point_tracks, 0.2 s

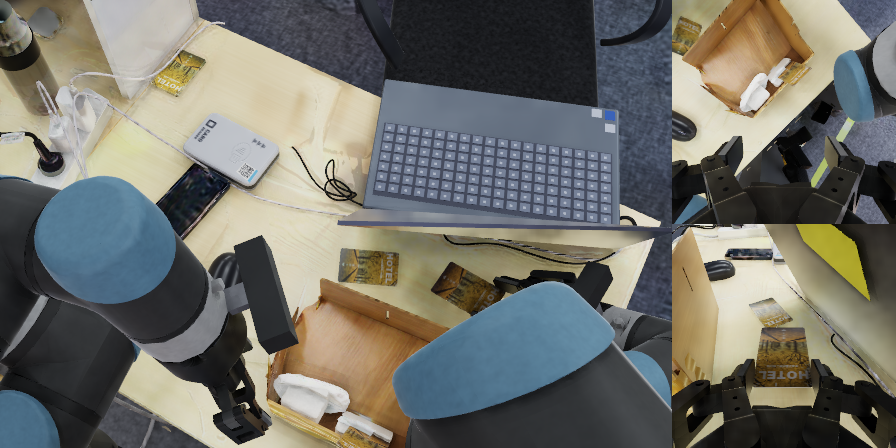R 208 103 976, -69 -18 71, 58 -72 38, 49. L -83 151 708, 23 51 83, 29 78 -56, 72. Camera 984, 0 -47 -88
0: (578.4, 328.1, 0.892)
1: (481.1, 323.0, 0.963)
2: (507.7, 282.6, 0.990)
10: (200.3, 334.6, 0.608)
11: (260.0, 428.6, 0.682)
12: (238.4, 341.1, 0.734)

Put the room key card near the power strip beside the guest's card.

0: (558.6, 329.3, 0.927)
1: (467.4, 321.0, 0.999)
2: (489.6, 287.8, 1.022)
10: (200.3, 334.4, 0.608)
11: (260.1, 428.4, 0.682)
12: (238.5, 340.8, 0.734)
